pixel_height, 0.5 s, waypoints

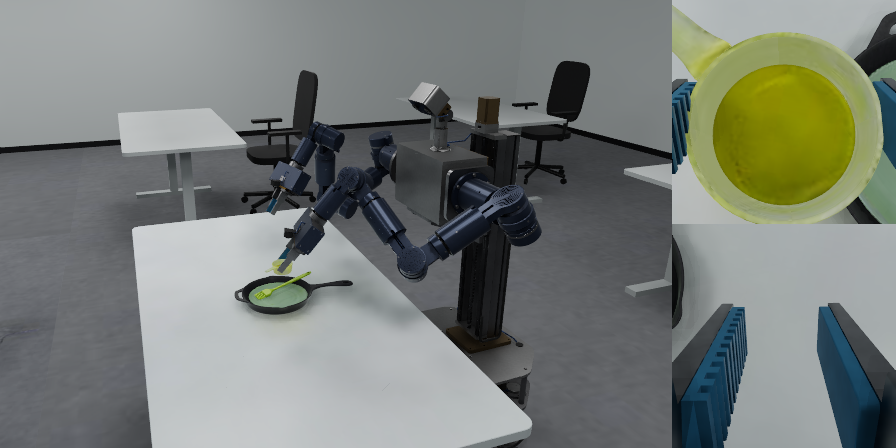R -215 635 1881, -49 81 -32, -54 0 84, 24. L -150 668 1510, -61 79 -6, -10 0 100, 56. Base. Head 0 48. Camera 859, 0 34 94, 100 0 0

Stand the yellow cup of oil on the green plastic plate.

R271207231500500500499 L282260200500500500459 B500500500
